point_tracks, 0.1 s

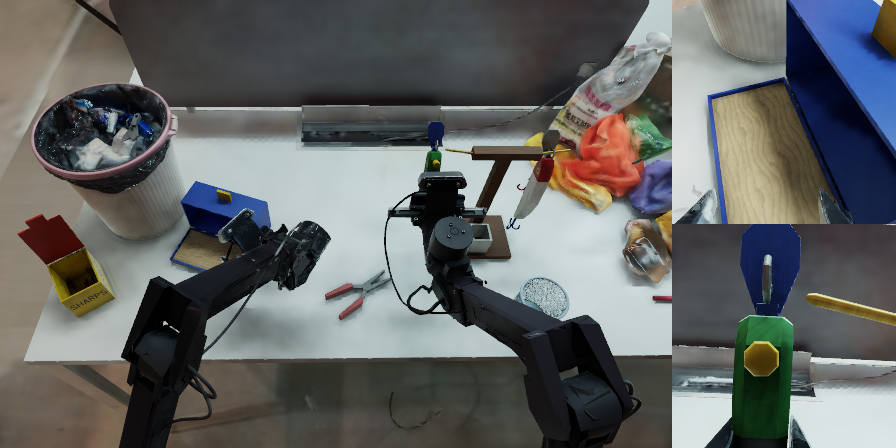R 182 -82 860, 2 -82 57, 100 1 -2, 24. L -205 55 918, -73 -16 66, 57 -67 47, 49. Camera 867, 1 -57 -82
0: (439.0, 233.6, 0.792)
1: (420.4, 180.5, 0.860)
2: (443.7, 180.7, 0.859)
10: (272.5, 264.0, 0.839)
11: (246.0, 239.5, 0.935)
12: (222.8, 263.4, 0.902)

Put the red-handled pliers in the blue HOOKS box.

0: (440.2, 234.1, 0.795)
1: (428.2, 180.6, 0.861)
2: (438.8, 180.7, 0.861)
10: (274.1, 273.4, 0.830)
11: (260.3, 239.0, 0.938)
12: (221.1, 270.6, 0.895)
